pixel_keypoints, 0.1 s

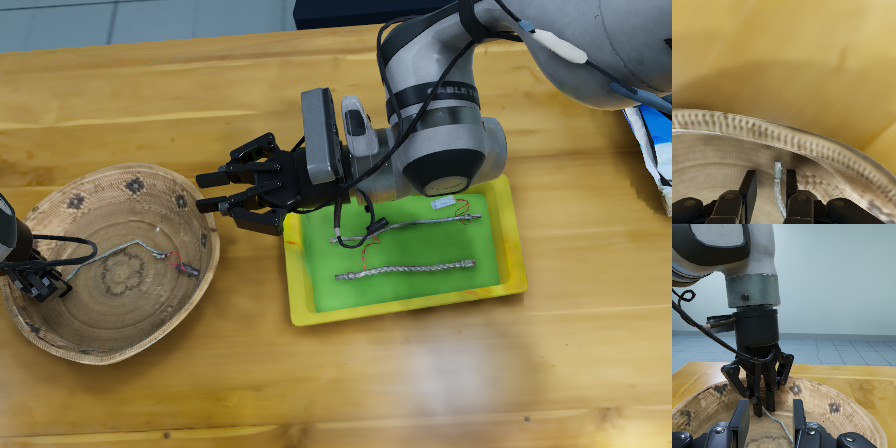R -156 -37 848, -99 15 5, -10 -85 52, 34. L -376 79 943, 18 42 89, -67 -61 42, 24. Camera 848, -6 -52 -85

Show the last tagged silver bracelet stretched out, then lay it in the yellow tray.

R469432500372484499372426501 L170535505215570505231602505
